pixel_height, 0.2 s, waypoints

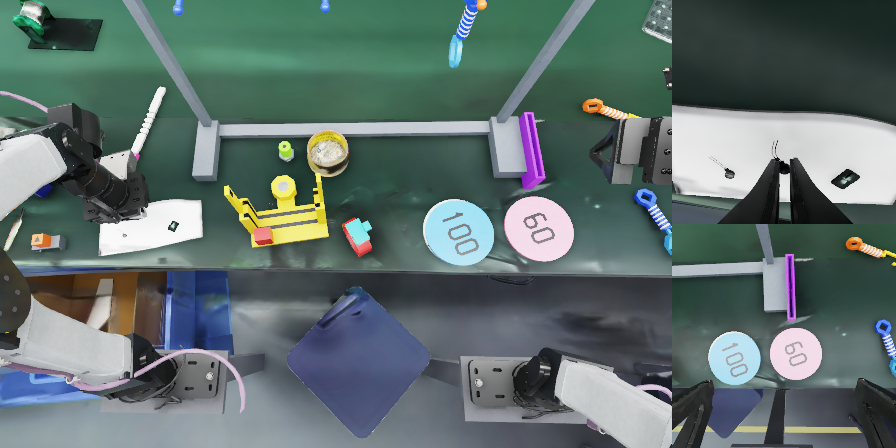R 358 420 219, -2 89 45, 100 3 -2, 90. L -386 683 238, 0 100 -1, 96 0 27, 6. Camera 715, -1 95 30, 100 2 0

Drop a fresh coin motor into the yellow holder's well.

R638154294 L147197094502515501496
